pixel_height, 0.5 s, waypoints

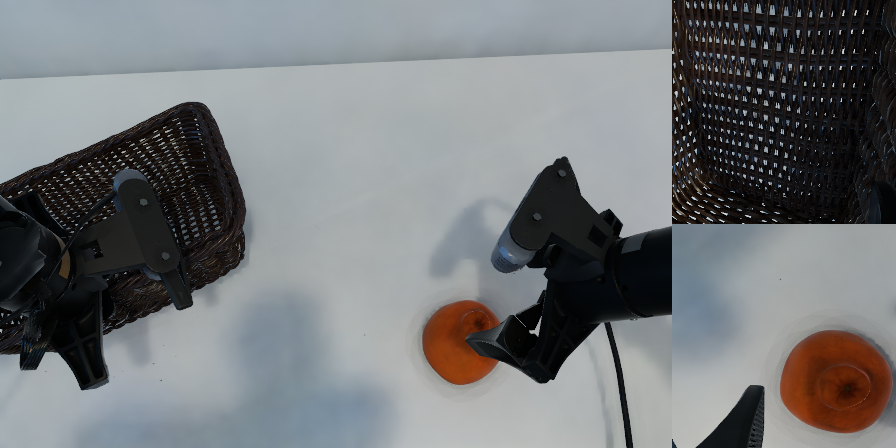R 135 471 195, -49 84 22, 55 11 83, 99. L -233 461 193, -10 97 21, 45 23 -86, 14. Camera 611, -3 86 51, 100 4 0

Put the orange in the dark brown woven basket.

R523320119498495493501 L092328098501504522486
